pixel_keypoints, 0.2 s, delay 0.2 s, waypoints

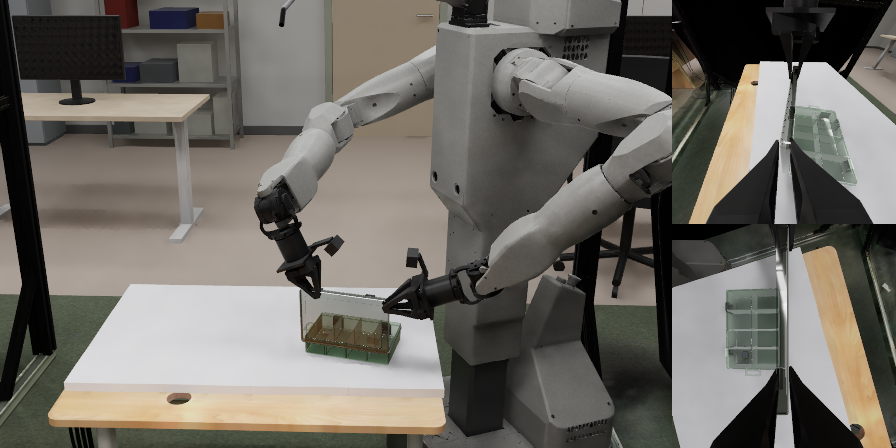R -44 147 1686, 42 88 24, -30 38 -87, 12. L 109 172 1645, -91 30 28, 15 -40 91, 13. Camera 881, 0 -94 -34

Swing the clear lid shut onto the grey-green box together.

R459524509483595503479602506 L607596507553615504552623507
